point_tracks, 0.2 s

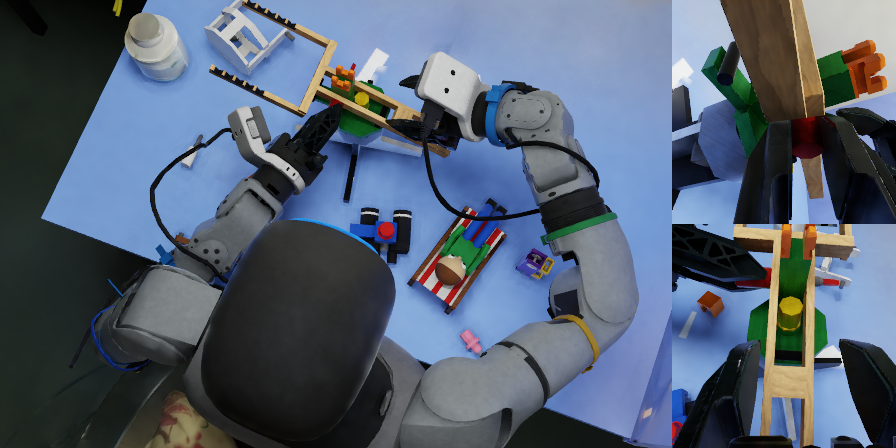R 76 -139 880, -79 -20 58, 34 -93 14, 45. L -5 -131 898, 59 -76 28, 38 -5 -93, 15. Camera 1008, 0 -22 -98
0: (496.1, 115.9, 0.811)
1: (392.3, 129.2, 0.876)
2: (410.8, 78.4, 0.885)
10: (269.5, 188.7, 0.864)
11: (337.5, 110.0, 0.882)
12: (326.5, 115.5, 0.914)

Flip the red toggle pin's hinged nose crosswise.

0: (483.4, 93.8, 0.798)
1: (385.3, 112.1, 0.875)
2: (398.6, 55.5, 0.872)
10: (269.6, 188.8, 0.864)
11: (335.2, 111.3, 0.889)
12: (328.9, 114.5, 0.907)
